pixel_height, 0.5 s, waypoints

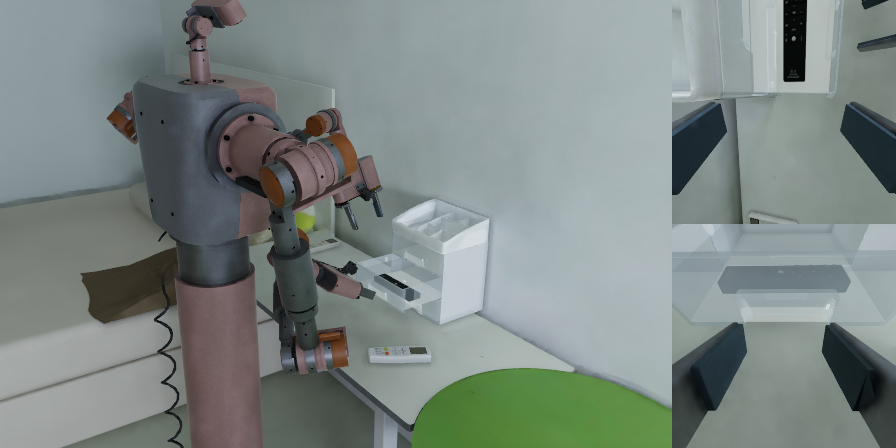R 72 732 1504, 71 51 48, 56 1 -83, 52. L 84 589 1653, 33 94 -9, -81 23 -55, 78. Camera 837, 0 34 94, 100 0 0

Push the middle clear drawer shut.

R374288102500501500501 L367220247500500500500
